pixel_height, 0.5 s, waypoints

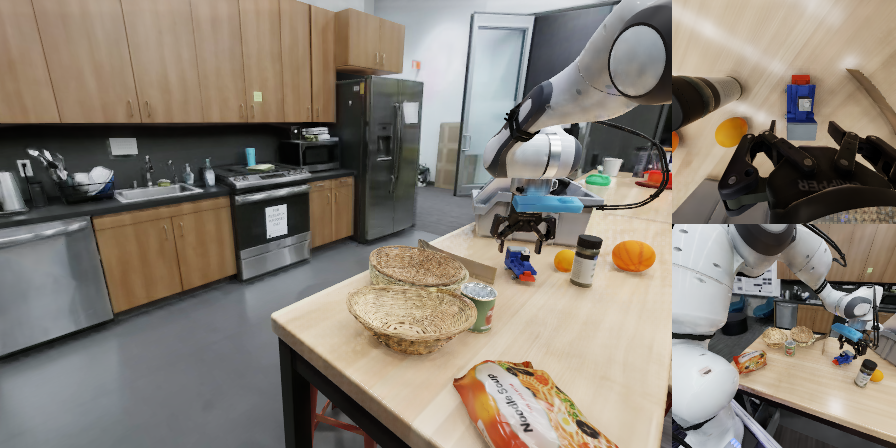R 490 346 808, 2 100 -1, -99 2 15, 88. Camera 400, 0 31 95, 100 0 0

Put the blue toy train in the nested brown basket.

R516258036501499502460
